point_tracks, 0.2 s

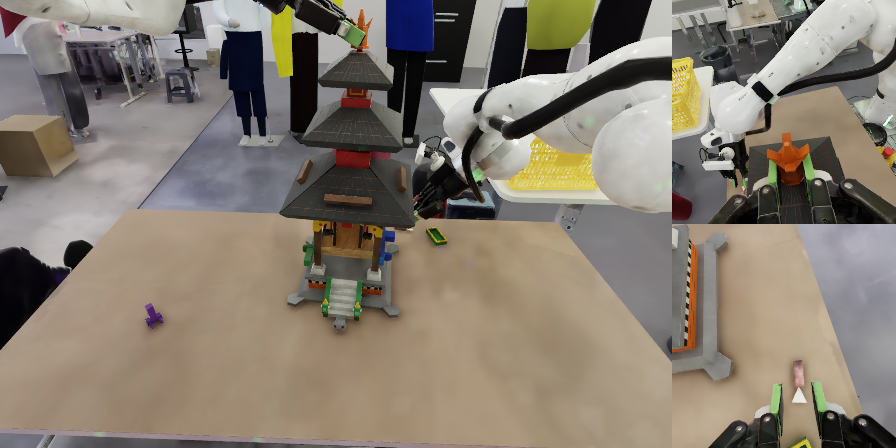R 200 -23 956, -59 58 56, 21 -56 80, 30. L 30 -289 564, 86 47 19, -13 57 -81, 23. Camera 577, 2 -82 -57
0: (448.3, 185.1, 0.889)
1: (412.8, 220.2, 0.936)
2: (413.6, 209.8, 0.976)
10: (286.0, -11.1, 0.542)
11: (354.6, 37.2, 0.547)
12: (357.1, 32.9, 0.582)

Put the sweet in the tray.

0: (448.3, 185.1, 0.889)
1: (412.7, 220.2, 0.936)
2: (413.6, 209.8, 0.976)
10: (286.4, -6.5, 0.545)
11: (355.2, 40.2, 0.559)
12: (356.4, 38.1, 0.576)
